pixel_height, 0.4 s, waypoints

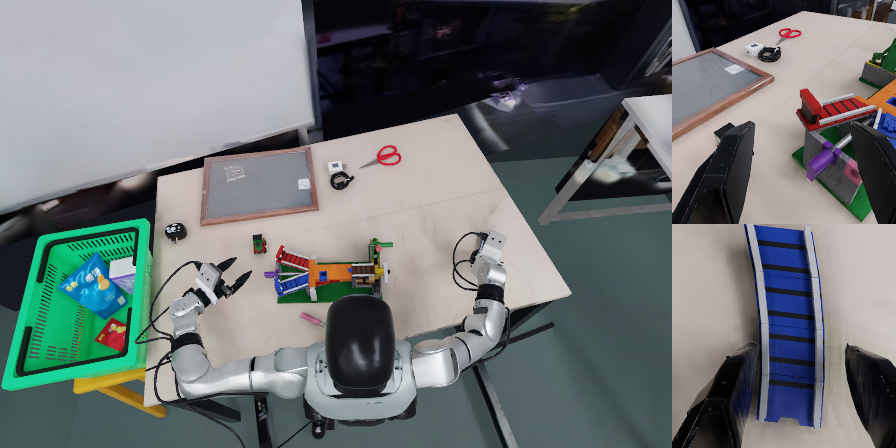R 418 1068 509, 34 77 55, 87 -3 -50, 52. L -267 920 420, 65 18 74, 75 -1 -66, 53. Camera 1095, -2 86 51, 100 2 0

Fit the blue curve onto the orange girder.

R484258025500499501458 L241267175
